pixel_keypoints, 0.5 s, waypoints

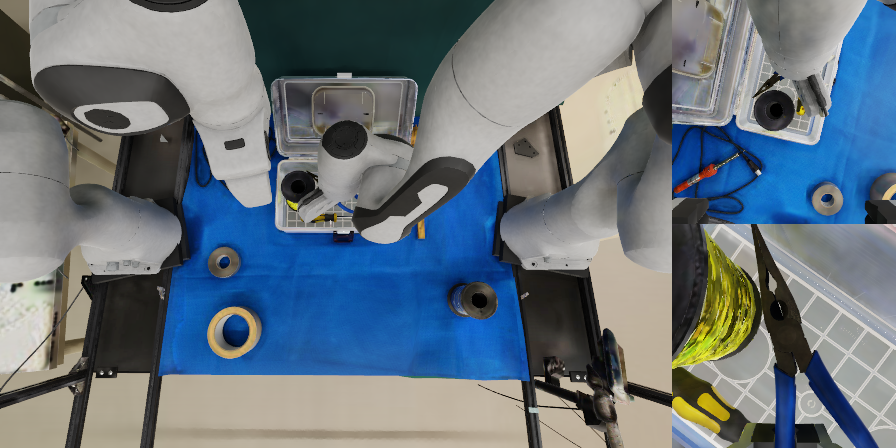R 2 -58 761, -4 26 97, 81 -55 18, 10. L -127 -110 491, -3 22 97, 22 95 -21, 78. Camera 786, 1 -23 -97

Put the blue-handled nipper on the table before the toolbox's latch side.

R520428380511464401518457399
